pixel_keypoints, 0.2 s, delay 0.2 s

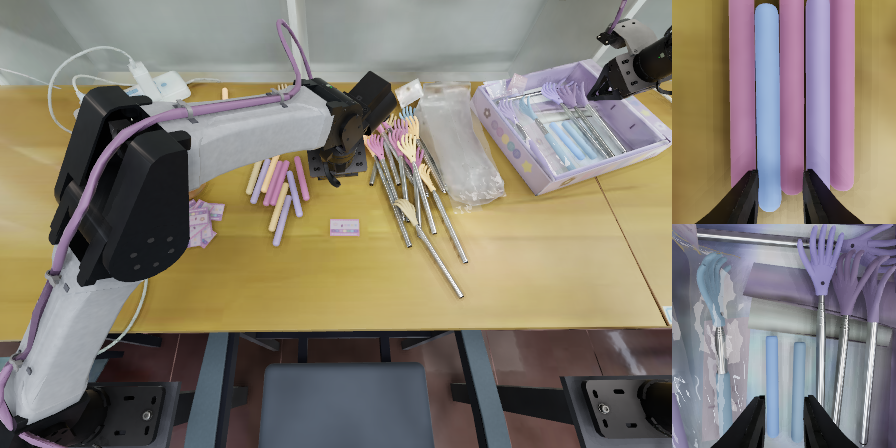R 509 -252 590, -6 8 100, 94 -32 8, 19. L -2 -116 625, -4 4 100, 99 -12 5, 22. Camera 530, 1 -45 -89

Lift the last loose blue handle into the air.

R831248505753310504769303503 L502399457509423465491426466
